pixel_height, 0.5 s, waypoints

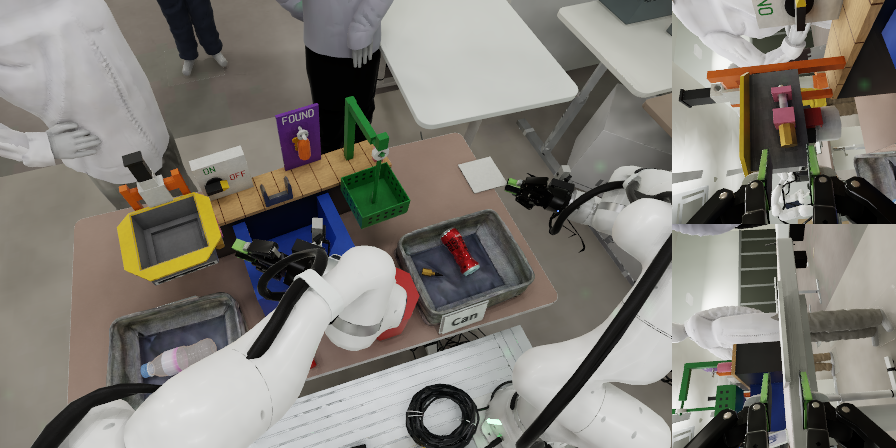R 525 983 707, -90 6 43, 5 100 -2, 28. L -196 734 367, -93 0 37, 0 100 0, 32. Camera 988, 0 86 50, 100 0 0

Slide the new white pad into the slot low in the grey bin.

R505184004500500500499 L241249253
